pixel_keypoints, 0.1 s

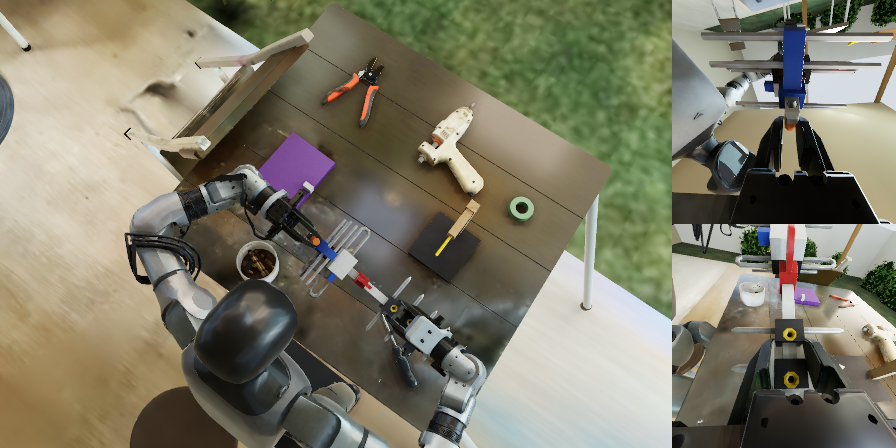R 116 166 1106, -67 -53 52, 65 -76 6, 30. L -40 29 1055, 75 63 -21, 65 -75 6, 12. Camera 1237, -1 -29 -96

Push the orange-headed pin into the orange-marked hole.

R608691500557636501564624499 L431463501482517502475530502
